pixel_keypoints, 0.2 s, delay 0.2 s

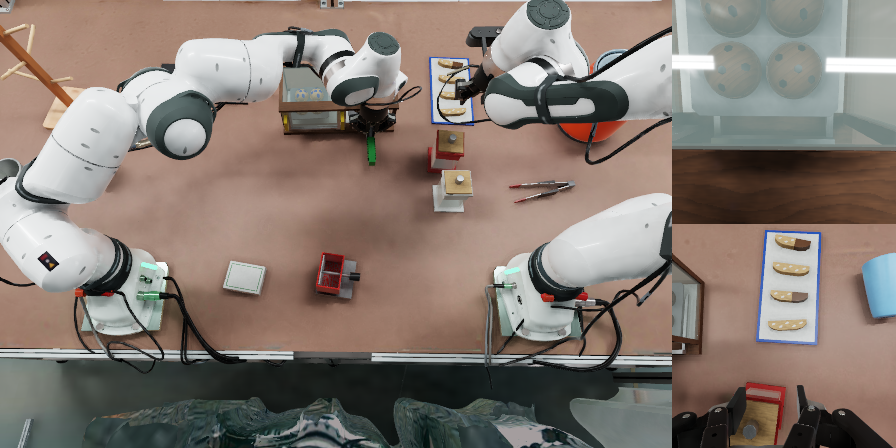R 347 -314 1001, 0 10 99, 100 -3 0, 50. L 102 -265 1170, 0 33 94, 100 -2 0, 12. Camera 1034, -1 -36 -93

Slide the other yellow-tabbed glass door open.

R654282500623316500647315500 L538342494538377495531378495
